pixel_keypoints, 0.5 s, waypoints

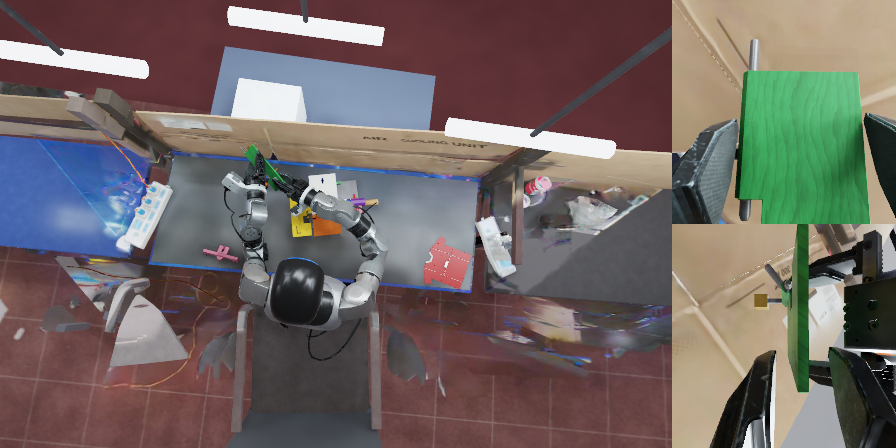R -168 -133 1071, -83 -50 23, -52 58 -63, 25. L -237 -188 1075, -9 -94 32, 56 -31 -77, 63. Camera 1270, 0 -15 -99

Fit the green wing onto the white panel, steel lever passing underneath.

R476461502446429495441434509 L420461500422400515417410486
